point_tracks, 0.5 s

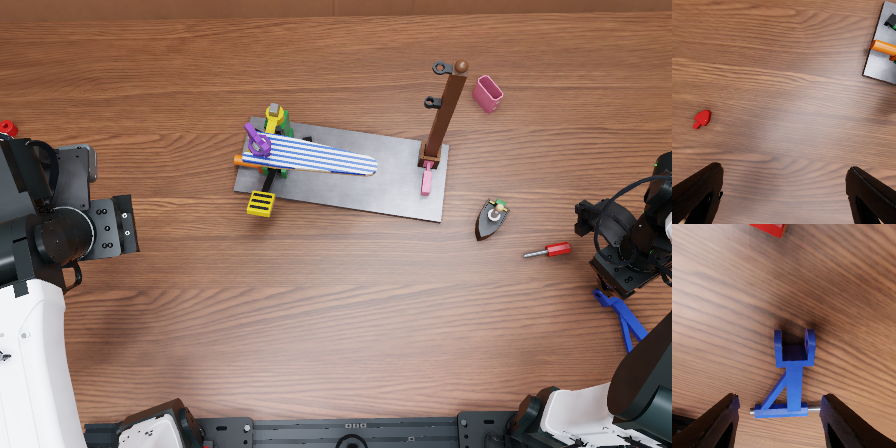R 419 82 847, 11 46 88, 86 -49 15, 48. L -298 -2 718, -6 -13 99, 99 -12 5, 69. Camera 912, 0 -33 -95
0: (648.7, 244.2, 0.741)
1: (600.8, 291.0, 0.842)
2: (636.9, 267.5, 0.852)
10: (58.7, 237.2, 0.599)
11: (134.3, 218.1, 0.720)
12: (62.3, 226.4, 0.716)

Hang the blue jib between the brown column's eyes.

0: (652.2, 244.0, 0.751)
1: (606.5, 293.8, 0.848)
2: (640.7, 269.5, 0.860)
10: (58.7, 237.1, 0.599)
11: (134.7, 218.1, 0.720)
12: (62.2, 226.3, 0.716)
